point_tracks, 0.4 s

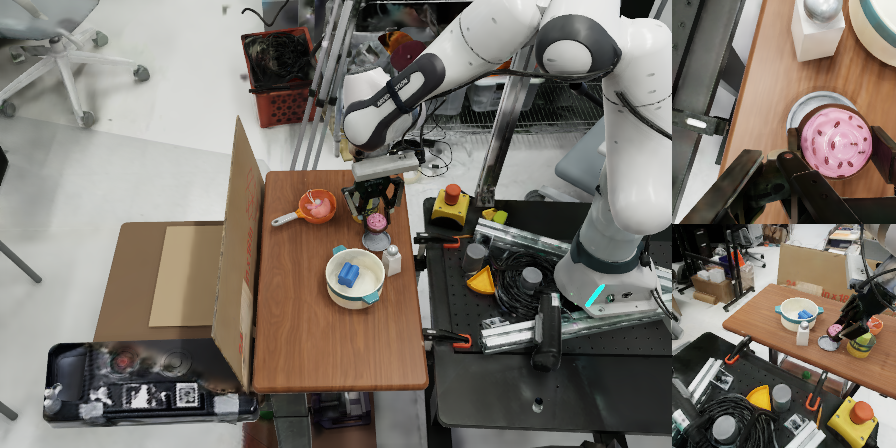R 90 -5 1475, 11 89 44, -96 21 -18, 51. Camera 1188, 0 -64 -77
0: (371.5, 172.6, 1.422)
1: (390.9, 218.6, 1.481)
2: (361.1, 225.1, 1.469)

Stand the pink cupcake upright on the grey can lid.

0: (370.1, 184.7, 1.439)
1: (381.6, 231.1, 1.496)
2: (368.6, 234.1, 1.491)
